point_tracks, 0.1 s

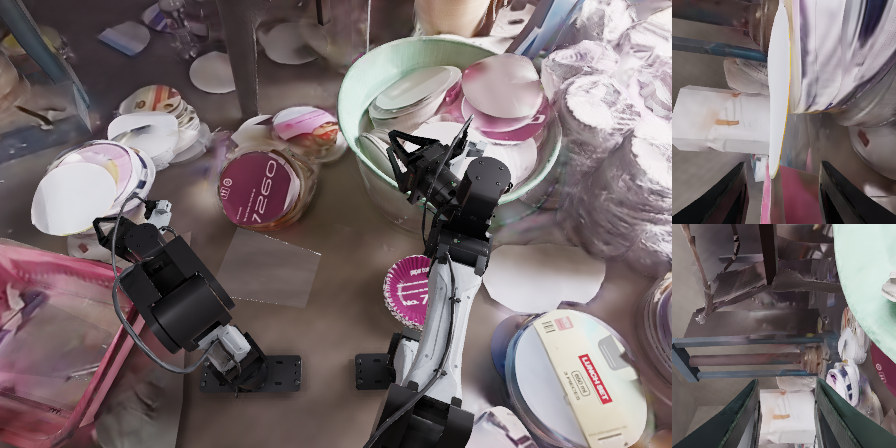R 100 -133 686, -59 -70 41, -1 51 86, 35. L -465 7 834, -84 -41 35, 16 42 89, 45. Camera 884, 0 -50 -86
0: (445.7, 192.1, 0.637)
1: (398.0, 132.8, 0.663)
2: (393.7, 155.3, 0.710)
10: (148.0, 253.2, 0.793)
11: (117.8, 233.9, 0.863)
12: (96.7, 220.7, 0.805)

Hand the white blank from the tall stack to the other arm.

0: (445.7, 192.0, 0.637)
1: (398.1, 132.7, 0.662)
2: (393.7, 155.2, 0.710)
10: (146.0, 251.6, 0.794)
11: (115.6, 232.3, 0.864)
12: (94.6, 218.6, 0.805)
